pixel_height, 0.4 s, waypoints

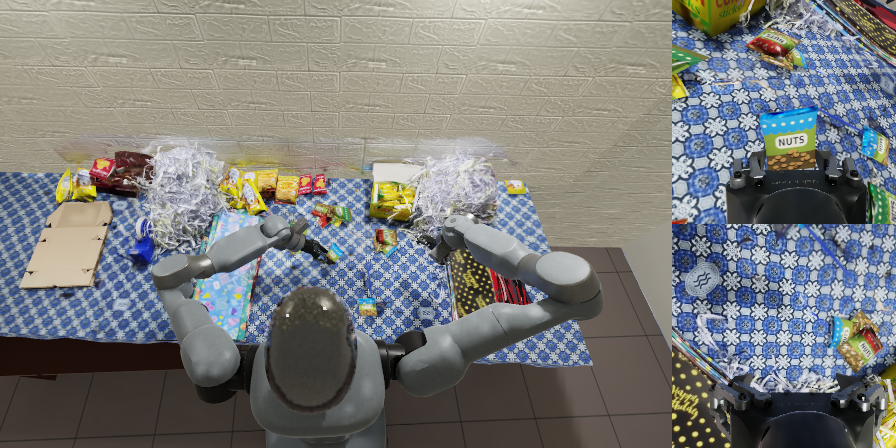R 356 1180 525, -7 98 20, -71 -19 67, 102. L -8 1265 544, 65 76 -1, 39 -34 -86, 62. Camera 1339, 1 88 48, 100 -1 0

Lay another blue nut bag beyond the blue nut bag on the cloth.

R427254159500500500501 L348269069475463522498
